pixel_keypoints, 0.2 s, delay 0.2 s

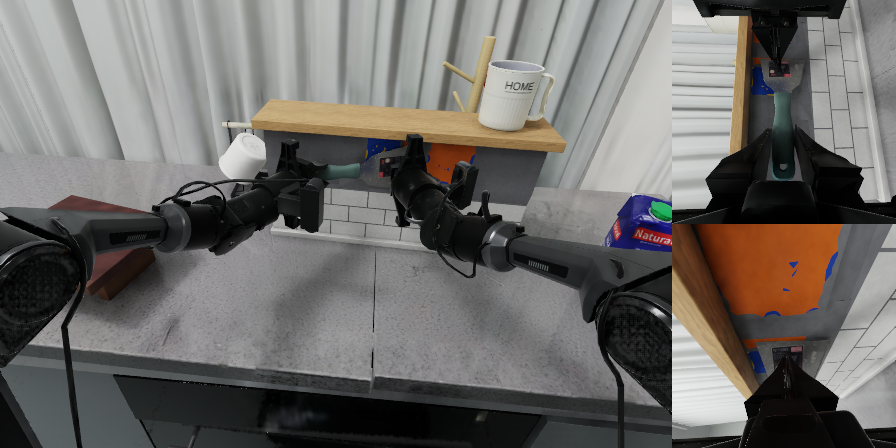R 107 -102 677, -22 -53 82, -1 84 55, 0. L -29 -86 662, 61 -39 69, -5 85 52, 27. Camera 503, 2 -82 -58

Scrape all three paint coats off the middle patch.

R593475498569417498567432499 L442471490494442472495426492
